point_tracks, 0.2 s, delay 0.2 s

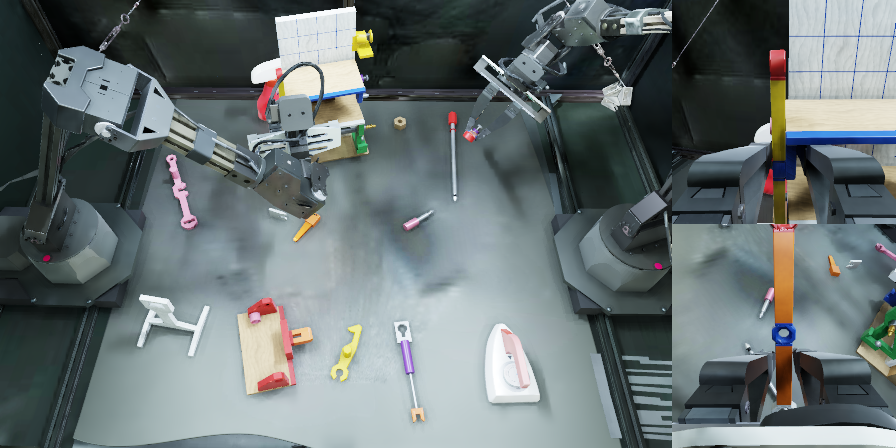R 250 -166 915, -60 73 33, -74 -66 10, 13. L -88 -210 885, -21 -82 53, 98 -18 11, 17. Camera 810, -1 -54 -84
0: (522.6, 77.3, 0.875)
1: (481.7, 137.9, 0.913)
2: (467.4, 126.0, 0.917)
10: (297.1, 155.3, 0.822)
11: (296.1, 102.1, 0.887)
12: (275.0, 105.4, 0.883)

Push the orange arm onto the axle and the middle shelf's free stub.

0: (503.6, 77.6, 0.901)
1: (446.6, 114.8, 0.903)
2: (441.0, 106.3, 0.910)
10: (297.2, 155.3, 0.822)
11: (291.2, 102.9, 0.887)
12: (279.9, 104.7, 0.884)
